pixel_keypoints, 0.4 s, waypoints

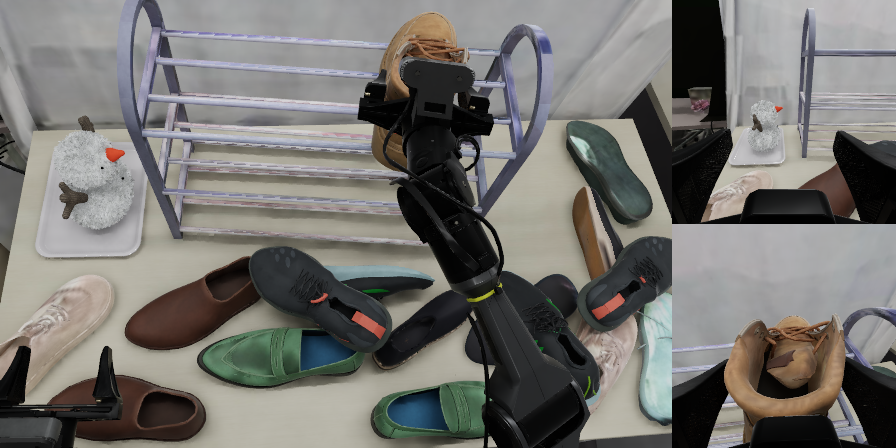R 114 -181 736, 7 -71 70, 99 12 3, 100. L -366 181 758, -2 -91 42, 99 3 10, 100. Camera 1046, 9 -44 -90

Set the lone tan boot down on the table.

R592374498559285497614295497
